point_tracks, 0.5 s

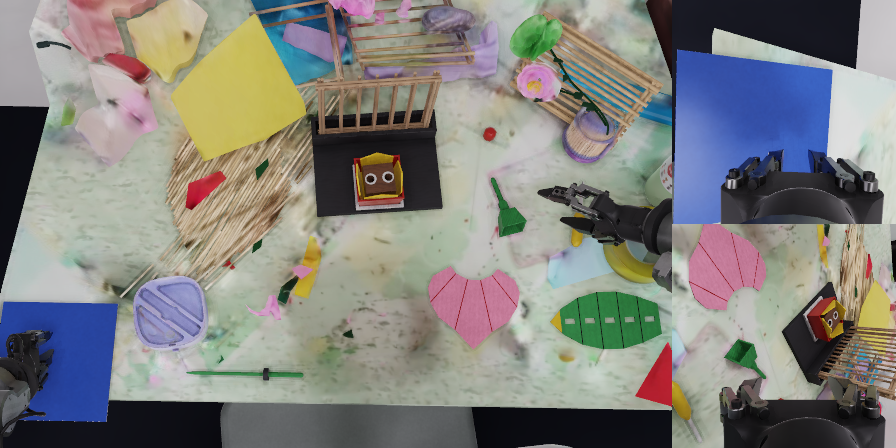R 335 -27 1202, -58 -19 79, -62 -53 -58, 77. L -465 193 1271, -2 -15 99, -3 -99 -15, 29. Camera 1326, 0 -28 -96
0: (622.0, 221.1, 1.108)
1: (567.9, 223.4, 1.231)
2: (539.1, 189.0, 1.174)
10: (21.3, 367.3, 1.152)
11: (48.0, 328.2, 1.267)
12: (50.6, 357.6, 1.274)

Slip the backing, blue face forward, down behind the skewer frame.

0: (622.0, 221.1, 1.108)
1: (568.0, 223.5, 1.231)
2: (539.0, 188.8, 1.174)
10: (22.2, 436.0, 1.135)
11: (41.8, 372.3, 1.233)
12: (48.4, 397.8, 1.254)
